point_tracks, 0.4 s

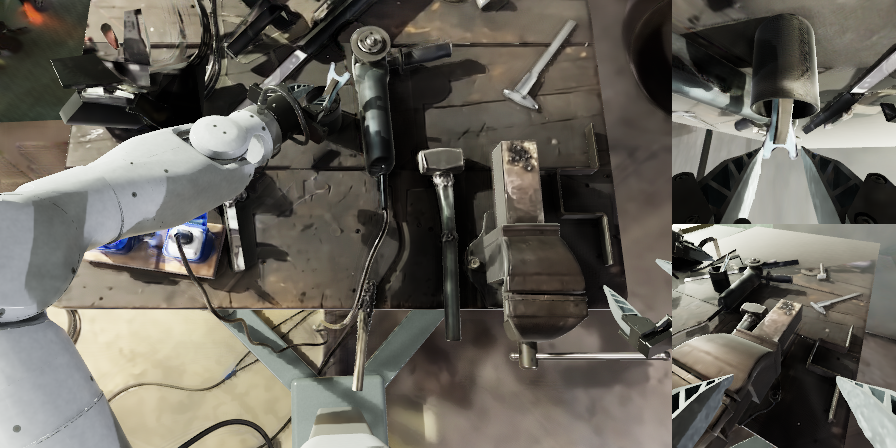R 402 73 689, -33 -56 76, 91 -41 10, 82. L -29 -220 852, 53 -52 67, -80 -56 20, 31. Camera 888, 0 -26 -97
0: (717.6, 345.3, 0.598)
1: (604.5, 295.0, 0.684)
2: (669.4, 263.0, 0.694)
10: (274.2, 118.2, 0.771)
11: (306.4, 82.5, 0.857)
12: (330.9, 98.1, 0.847)

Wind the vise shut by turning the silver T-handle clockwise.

10: (248.9, 124.4, 0.712)
11: (285.8, 85.0, 0.797)
12: (312.5, 102.2, 0.787)
